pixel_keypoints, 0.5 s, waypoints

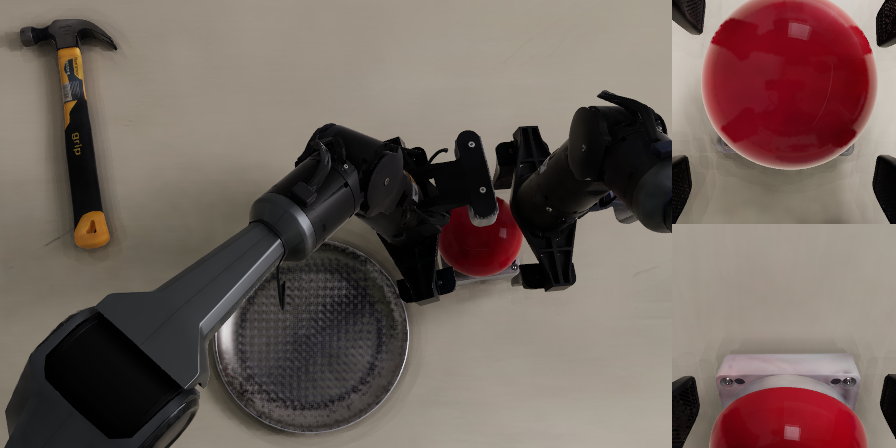R 187 7 881, -17 32 93, 12 94 -31, 100. L 98 13 872, 38 26 89, 17 92 -34, 99. Camera 877, 0 -32 -95

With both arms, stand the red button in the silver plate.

R713450532658443528681598523 L574484538618613533597452533
